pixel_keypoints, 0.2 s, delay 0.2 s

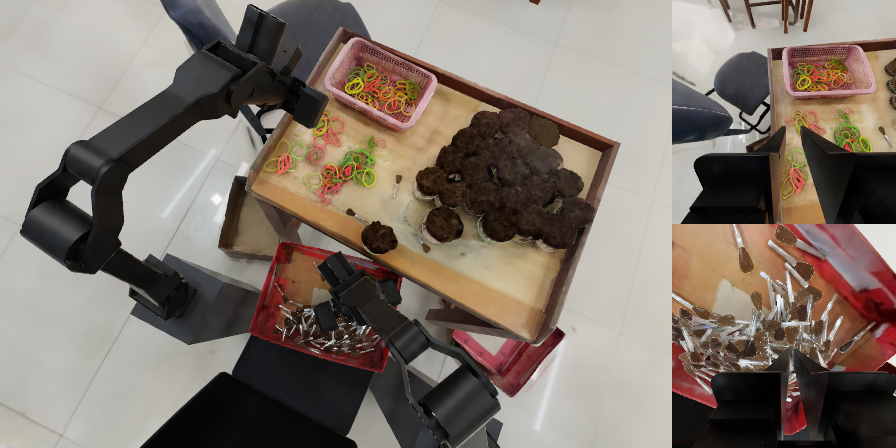R 49 196 858, 2 27 96, 94 -35 8, 3. L -82 -256 696, 32 -29 90, 84 53 -13, 17. Camera 921, 1 -24 -97

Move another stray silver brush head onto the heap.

R513615476505624478519616480 L426296500466309499449293500
